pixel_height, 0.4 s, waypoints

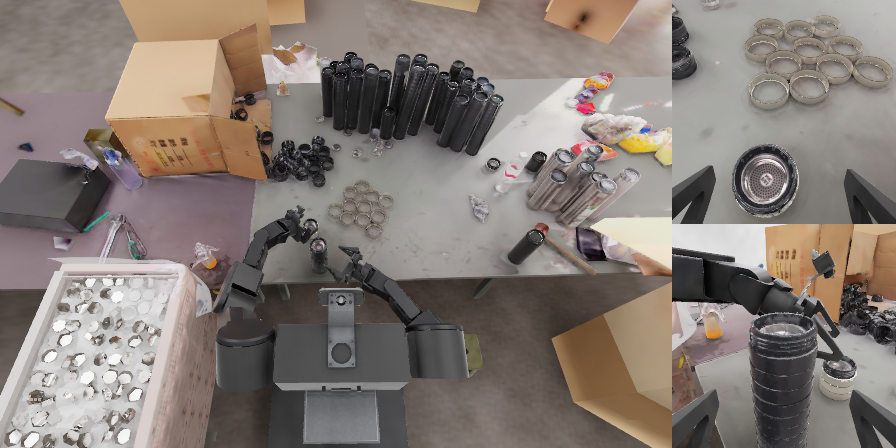R -3 1149 561, -83 0 56, 56 0 83, 87. L -106 1195 735, 64 52 57, 67 -1 -74, 85. Camera 1311, 0 85 52, 100 0 0

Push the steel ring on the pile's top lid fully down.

R334257162500500500501 L297226147502500500501
